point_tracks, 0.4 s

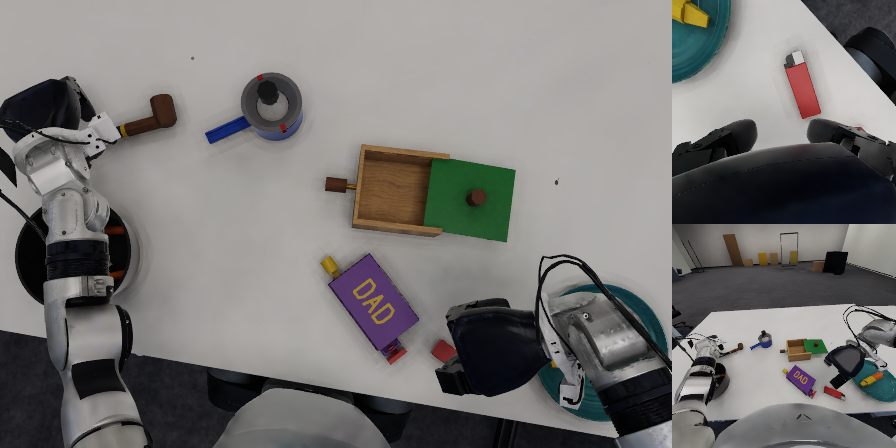R 166 147 644, 8 17 98, -82 57 -4, 38, tips -20 56 120, -21 109 120, -53 46 56. L -325 -124 729, 10 9 99, -26 -96 11, 32, tips 8 63 124, 14 111 122, 51 52 62. Camera 751, 0 -10 -99
0: (499.3, 355.4, 0.526)
1: (497.3, 335.0, 0.645)
2: (457.3, 363.2, 0.643)
3: (-0.020, 0.056, 0.120)
4: (-0.021, 0.109, 0.120)
5: (-0.053, 0.046, 0.056)
10: (32.9, 103.7, 0.610)
11: (87.2, 112.6, 0.732)
12: (95.7, 149.6, 0.726)
13: (0.008, 0.063, 0.124)
14: (0.014, 0.111, 0.122)
15: (0.051, 0.052, 0.062)

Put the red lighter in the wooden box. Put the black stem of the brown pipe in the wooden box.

0: (485.2, 366.9, 0.559)
1: (484.3, 340.6, 0.679)
2: (449.4, 379.1, 0.674)
3: (-0.020, 0.057, 0.120)
4: (-0.021, 0.108, 0.120)
10: (33.1, 103.7, 0.610)
11: (86.8, 110.4, 0.732)
12: (96.4, 151.7, 0.726)
13: (0.008, 0.064, 0.124)
